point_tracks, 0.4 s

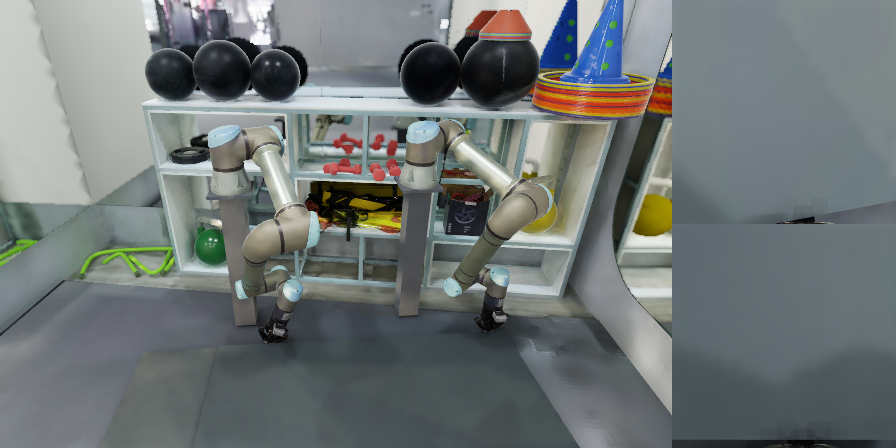R 649 473 1754, 0 89 45, -100 4 -8, 0. L -286 502 1688, -40 83 38, -91 -32 -26, 0. Camera 349, 0 -89 -45
0: (491.5, 311.6, 1.699)
1: (488.8, 333.6, 1.754)
2: (484.3, 333.9, 1.753)
10: (277.1, 323.7, 1.642)
11: (264.8, 344.5, 1.685)
12: (269.4, 345.7, 1.691)

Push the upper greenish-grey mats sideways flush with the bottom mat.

0: (496.6, 317.1, 1.670)
1: (493.8, 339.3, 1.725)
2: (489.2, 339.6, 1.723)
10: (276.0, 331.5, 1.602)
11: (263.4, 352.7, 1.645)
12: (268.1, 353.9, 1.650)
